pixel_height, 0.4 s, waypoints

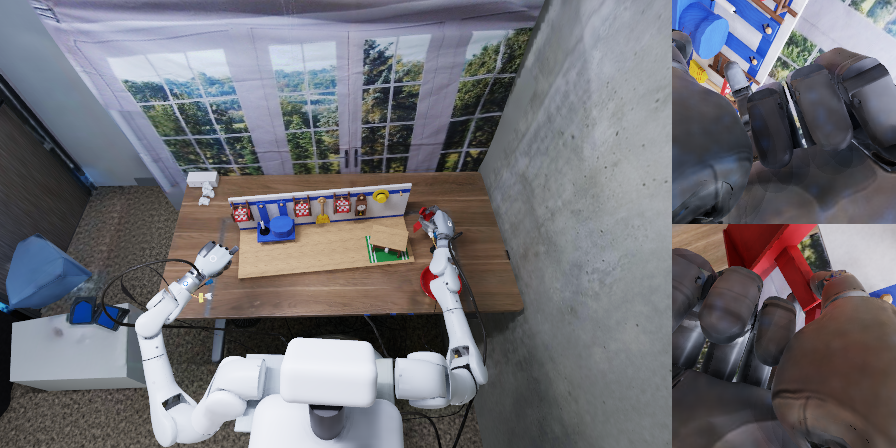R 358 1203 842, -38 65 66, -78 16 -61, 14, tips -52 -147 240, -50 -167 240, -21 -128 155, -1 -126 152, 16 -134 143. L -366 1123 609, -10 77 63, 38 -56 74, 30, tips -72 153 216, -71 191 216, -33 154 119, -11 157 116, 4 170 108. Camera 1381, 0 83 55, 100 0 0

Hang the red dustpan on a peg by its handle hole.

R407206179503545518486t500500500r500500500 L231256258500500500502t500500500m500500500
